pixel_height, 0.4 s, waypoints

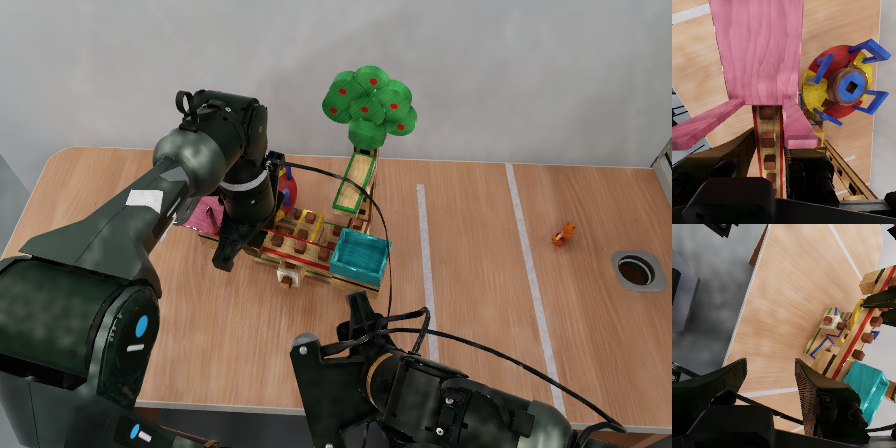R 28 615 240, -19 86 47, -26 -51 82, 57. L -103 584 396, 1 100 7, 33 -6 94, 31. Camera 712, 0 81 58, 100 0 0

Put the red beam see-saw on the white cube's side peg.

R358360098499499500501 L268243120493499502469
